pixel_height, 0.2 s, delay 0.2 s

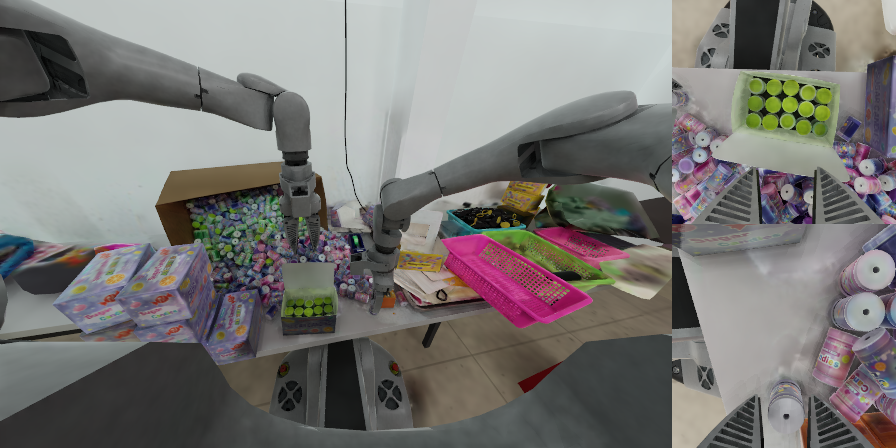R 136 561 420, 0 100 -1, 7 1 100, 38. L -89 333 436, 0 100 0, -98 0 -22, 44. Base. Camera 603, 0 50 86, 100 0 0

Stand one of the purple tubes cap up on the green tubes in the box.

R374304042500500500486 L310248277487488474499
